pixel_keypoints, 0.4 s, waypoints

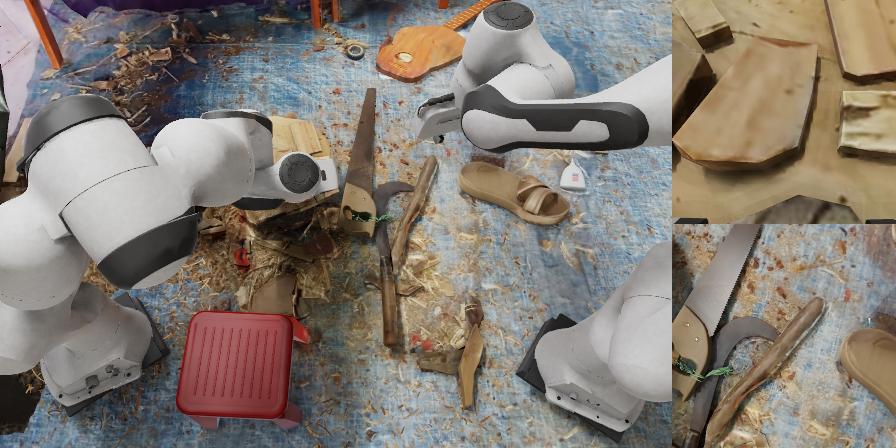R 235 -177 974, -3 43 90, 95 -27 16, 69. L -100 -86 1149, -13 0 99, 97 -19 13, 60. Camera 1115, 1 -45 -90

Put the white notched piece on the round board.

R639302500599373499643355501 L461438514478438514438449512
